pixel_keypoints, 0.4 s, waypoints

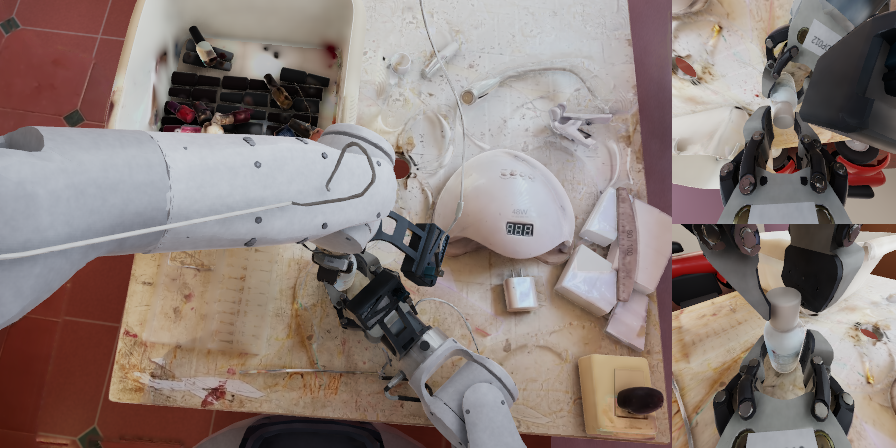R 3 60 827, -67 -66 34, 74 -64 22, 47. L 4 44 771, 0 32 95, -32 90 -30, 28. Camera 853, 0 -32 -95

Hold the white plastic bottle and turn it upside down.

R564659500497573506508558494 L503507500496584497510520503
